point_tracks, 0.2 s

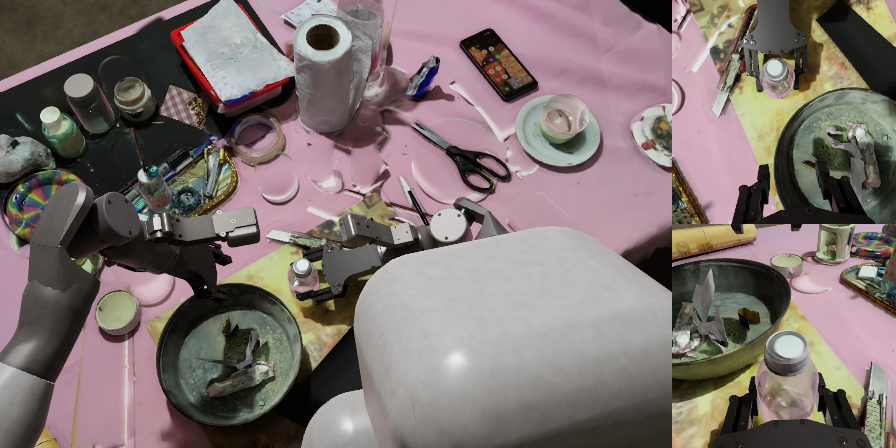R -56 92 1055, -93 30 20, -20 -89 41, 47. L -161 77 944, 44 29 85, 22 88 -41, 45. Camera 1034, 0 -42 -91
0: (370.7, 258.9, 1.031)
1: (305.3, 299.5, 1.041)
2: (298.0, 261.5, 1.069)
10: (173.0, 256.3, 0.841)
11: (229.8, 297.0, 0.930)
12: (223.1, 256.3, 0.957)

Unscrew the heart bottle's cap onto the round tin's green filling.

0: (370.7, 258.8, 1.031)
1: (302.9, 286.7, 1.050)
2: (300.4, 273.8, 1.059)
10: (216.4, 233.5, 0.853)
11: (266.2, 281.9, 0.938)
12: (265.4, 240.2, 0.966)
